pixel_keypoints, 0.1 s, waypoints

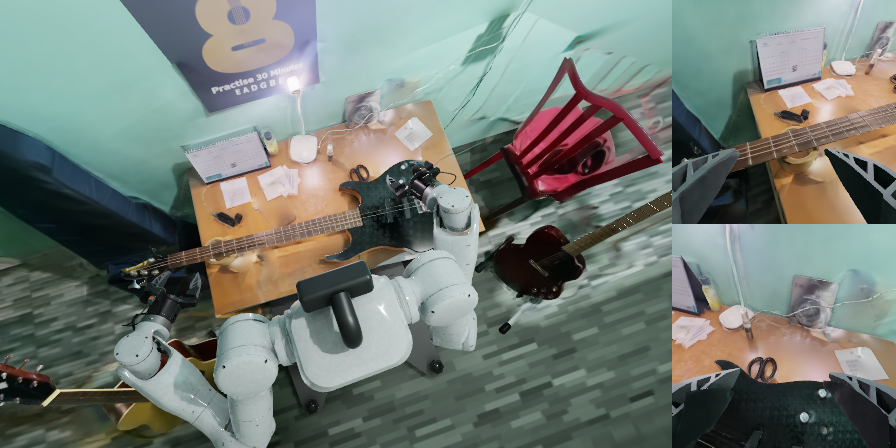R 202 -160 1092, -43 -52 74, 84 -53 12, 79. L -445 151 1020, 7 -64 77, 100 7 -3, 79. Camera 1245, -1 -24 -97

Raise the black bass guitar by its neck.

L333626503
